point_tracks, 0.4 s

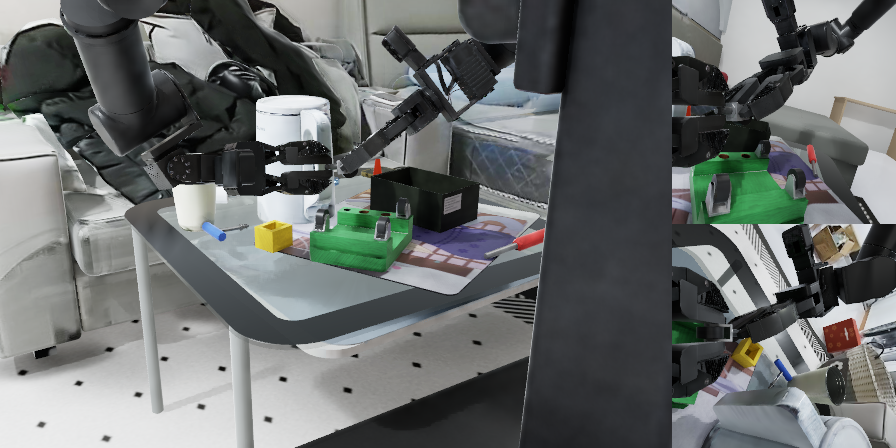R 18 -95 1014, -79 61 0, -6 -7 100, 20. L -20 -91 1010, 88 -7 47, 4 100 6, 10. Camera 387, 0 -94 -33
0: (406.1, 119.8, 1.014)
1: (348.0, 164.6, 0.994)
2: (346.2, 165.3, 1.033)
10: (253.4, 169.0, 0.953)
11: (324.0, 176.5, 1.010)
12: (323.2, 157.9, 1.009)

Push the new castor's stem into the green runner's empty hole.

0: (406.2, 120.2, 1.015)
1: (347.8, 165.3, 1.004)
2: (346.9, 165.7, 1.024)
10: (253.4, 169.0, 0.953)
11: (324.3, 182.6, 1.011)
12: (323.0, 151.7, 1.008)
